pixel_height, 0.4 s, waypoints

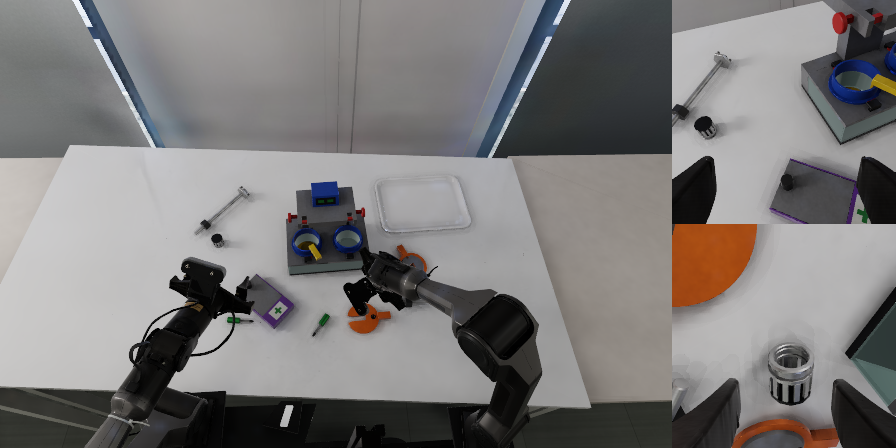R 120 912 427, 8 93 35, -54 -25 80, 52. L -217 755 363, 19 52 83, 95 11 -29, 81. Camera 960, 1 84 55, 100 -1 0

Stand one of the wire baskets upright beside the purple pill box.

R379282024501498501499 L228276205500500500501
